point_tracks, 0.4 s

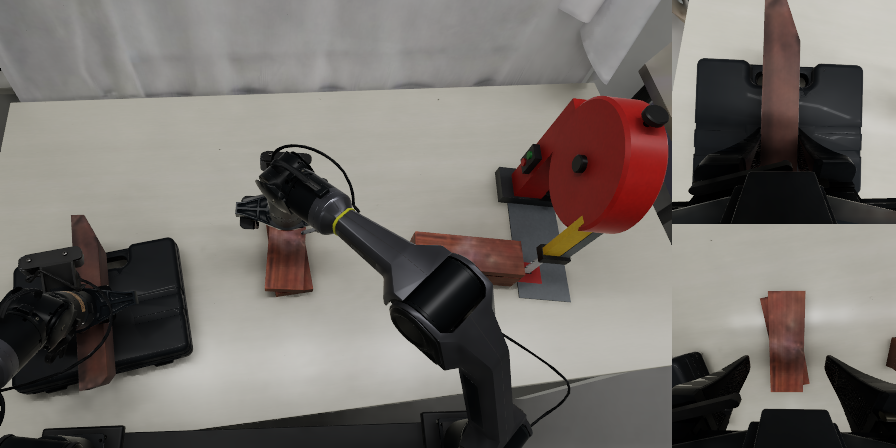R -85 -3 841, -9 25 96, 100 5 8, 99. L -391 132 764, -20 11 97, 96 -19 22, 40. Camera 869, 10 -44 -89
0: (287.1, 202.2, 0.726)
1: (253.4, 220.6, 0.836)
2: (321.3, 224.1, 0.846)
10: (65.3, 311.4, 0.647)
11: (111.3, 302.0, 0.770)
12: (71.4, 310.4, 0.757)

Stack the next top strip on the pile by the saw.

0: (285.9, 210.4, 0.767)
1: (254.1, 229.4, 0.877)
2: (318.9, 232.4, 0.886)
10: (65.3, 311.4, 0.647)
11: (125.8, 299.0, 0.775)
12: (55.8, 313.4, 0.752)
